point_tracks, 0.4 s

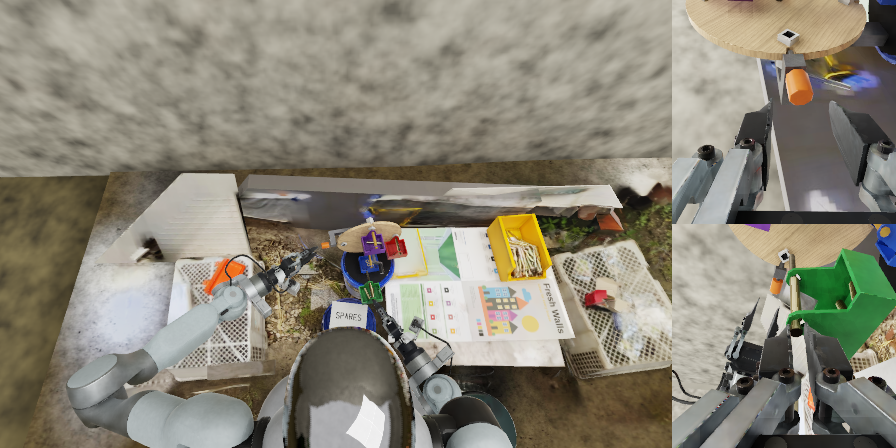R 116 232 1070, -54 -70 47, 27 38 88, 9. L -69 87 1145, 79 -48 39, -10 51 85, 35. Camera 1267, -2 -44 -90
0: (400.3, 337.0, 1.014)
1: (374.3, 301.6, 1.057)
2: (376.0, 303.4, 1.082)
10: (282.1, 271.6, 1.098)
11: (313.8, 255.3, 1.168)
12: (314.7, 247.5, 1.121)

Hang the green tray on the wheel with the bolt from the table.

0: (382.5, 332.6, 1.020)
1: (357.6, 297.9, 1.066)
2: (359.0, 299.2, 1.084)
10: (282.3, 271.8, 1.099)
11: (313.9, 255.5, 1.169)
12: (314.8, 247.5, 1.121)
